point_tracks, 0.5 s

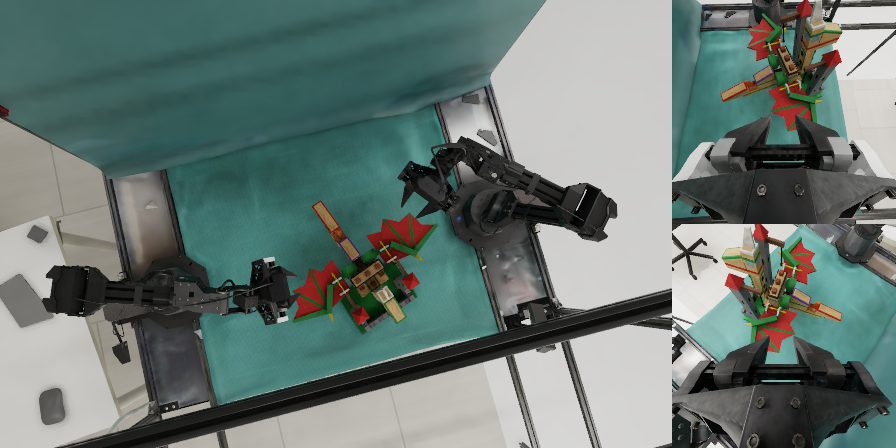R 186 -36 1231, -44 63 64, -80 -60 4, 39. L -101 150 1213, 68 -8 73, 24 96 -12, 39. Camera 1495, 1 -12 -99
0: (439.4, 175.8, 1.154)
1: (421.1, 216.6, 1.230)
2: (401.8, 202.3, 1.232)
10: (255.2, 294.3, 1.125)
11: (297.2, 297.4, 1.209)
12: (291.7, 273.6, 1.216)

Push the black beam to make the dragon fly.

0: (437.0, 175.6, 1.164)
1: (420.0, 217.0, 1.237)
2: (400.5, 202.7, 1.241)
10: (255.2, 294.3, 1.125)
11: (297.3, 297.5, 1.209)
12: (291.7, 273.4, 1.216)
